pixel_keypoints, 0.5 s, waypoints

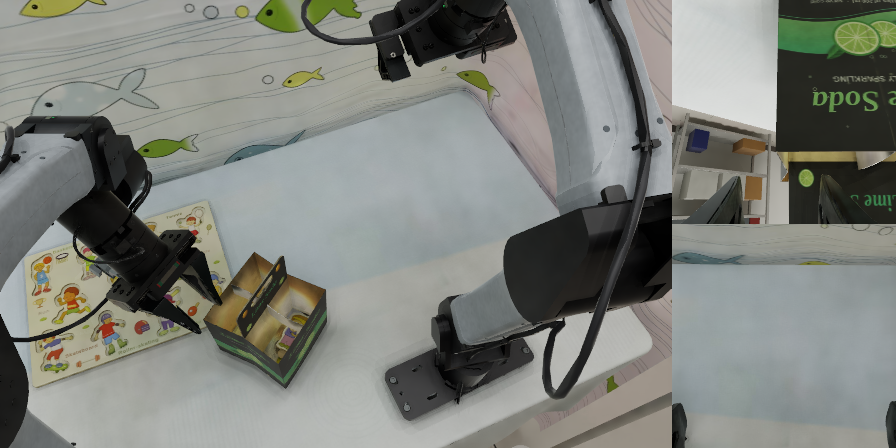R 100 -192 590, -18 11 98, 92 -34 21, 98. L -160 104 609, 54 69 49, 50 -72 48, 38. Camera 709, 0 -53 -85

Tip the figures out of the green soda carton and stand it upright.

L294529497384598498353662494
